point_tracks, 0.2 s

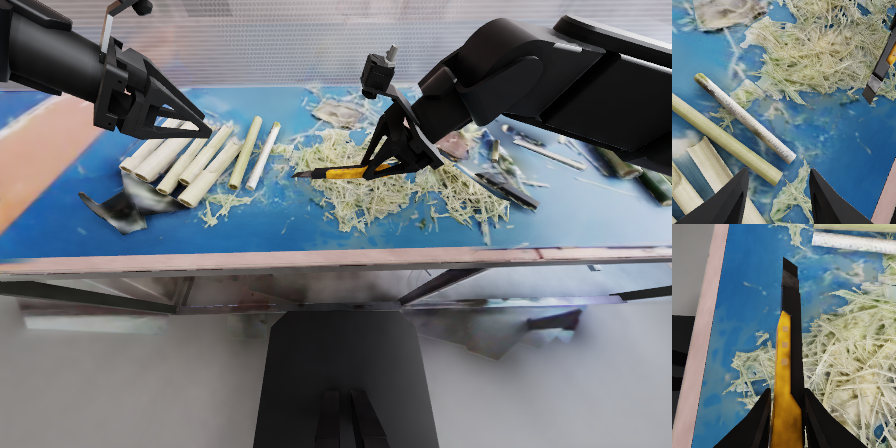R 53 -90 301, -64 42 64, -6 -86 50, 23. L -200 -148 273, 55 8 83, 54 72 -43, 43. Base. Camera 305, -1 -50 -86
0: (445.4, 107.0, 0.224)
1: (371.3, 178.1, 0.290)
2: (367.4, 158.9, 0.312)
10: (46.6, 52.3, 0.173)
11: (203.1, 133.5, 0.259)
12: (193.2, 112.1, 0.286)
base: (0.000, 0.000, 0.000)

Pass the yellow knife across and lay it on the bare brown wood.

0: (417.6, 100.5, 0.229)
1: (350.6, 168.3, 0.299)
2: (348.8, 159.7, 0.309)
10: (34.3, 47.0, 0.170)
11: (196.2, 132.8, 0.252)
12: (189.9, 109.7, 0.281)
base: (0.000, 0.000, -0.002)
